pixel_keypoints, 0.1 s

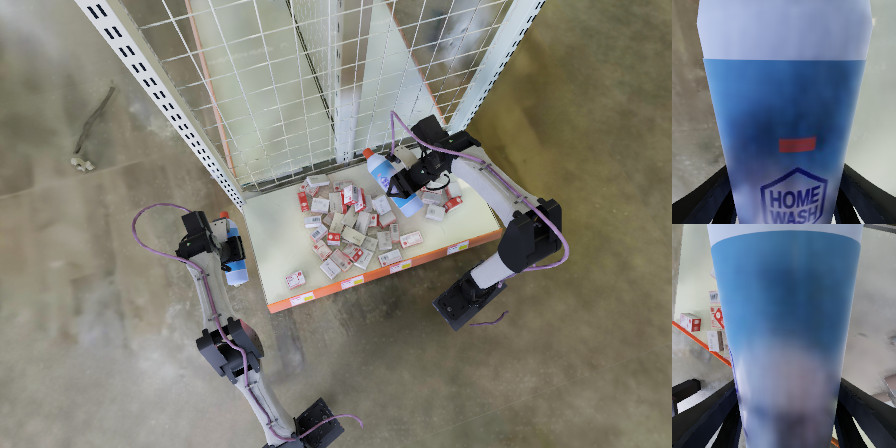R 169 -99 971, -46 32 83, 68 -48 56, 58. L -308 87 1050, 7 11 99, 96 -28 -4, 58. Camera 1075, 0 -30 -95

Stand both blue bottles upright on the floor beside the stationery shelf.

R580416477542448479548437459 L360541467385526470372531471
